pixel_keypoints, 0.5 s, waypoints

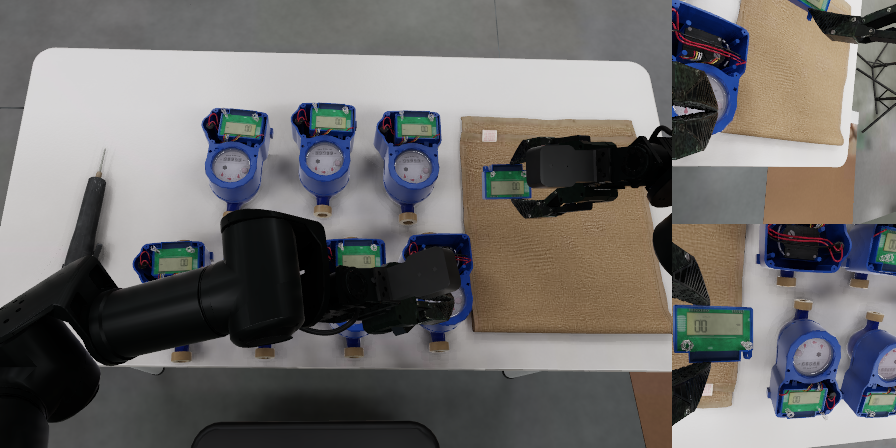R 273 -64 876, -37 2 93, -3 -100 1, 52. L 158 111 825, 67 12 73, 17 93 -31, 0. Camera 958, 3 -33 -94

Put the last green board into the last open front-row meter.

R685480446632546437628486457 L559619534609629531606610531
